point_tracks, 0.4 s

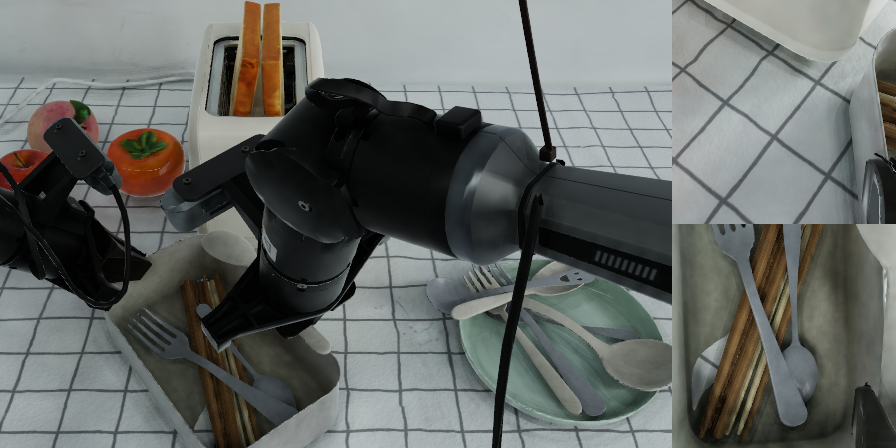R -33 67 535, -13 46 88, 79 -49 37, 11. L -183 36 634, 51 27 82, 62 54 -57, 2. Camera 520, 2 -73 -68
0: (307.2, 243.3, 0.429)
1: (276.1, 323.2, 0.529)
2: (309.3, 301.0, 0.540)
10: (14.7, 229.6, 0.536)
11: (138.4, 271.4, 0.628)
12: (127.1, 257.4, 0.641)

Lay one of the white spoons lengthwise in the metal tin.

0: (255.2, 307.3, 0.461)
1: (247.6, 370.2, 0.563)
2: (268.0, 355.5, 0.570)
10: (14.5, 229.5, 0.536)
11: (137.7, 270.7, 0.629)
12: (127.5, 258.0, 0.640)
